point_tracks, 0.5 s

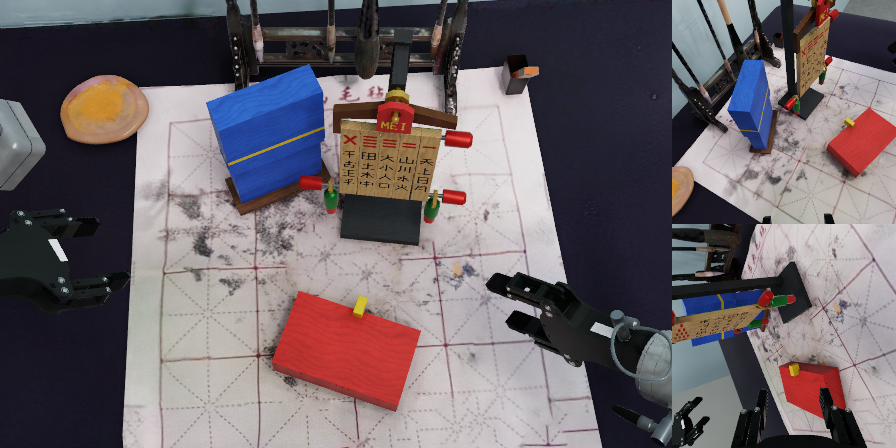R 163 74 701, -64 -23 74, 45 67 60, 49. L -206 26 659, 58 -7 81, 56 76 -34, 52. Camera 808, 0 -41 -91
0: (634.8, 350.8, 0.613)
1: (502.1, 281.3, 0.680)
2: (525.2, 326.5, 0.721)
10: (-38.9, 270.3, 0.561)
11: (116.5, 286.7, 0.647)
12: (79.0, 222.7, 0.671)

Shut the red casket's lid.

done
